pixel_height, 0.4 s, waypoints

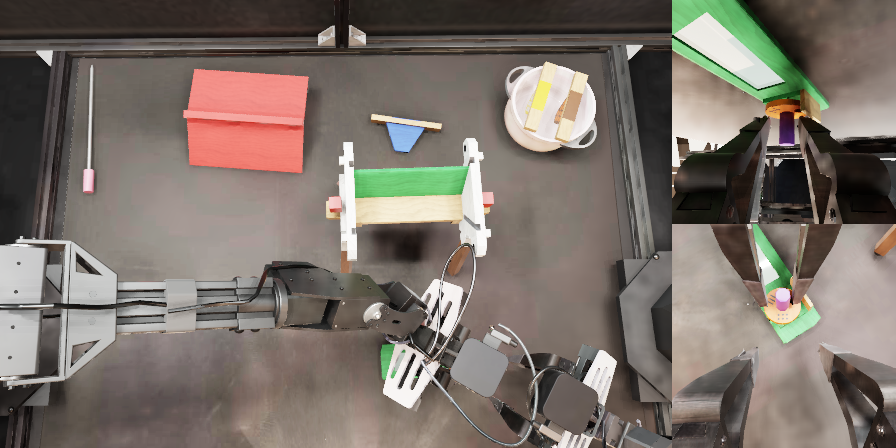R 207 657 -68, -58 76 30, 45 0 89, 46. L 154 674 -46, 63 71 -33, 46 1 89, 21. Camera 705, -1 98 20, 100 1 0

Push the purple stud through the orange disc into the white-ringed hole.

R506382048499496498510 L447357066499500501501
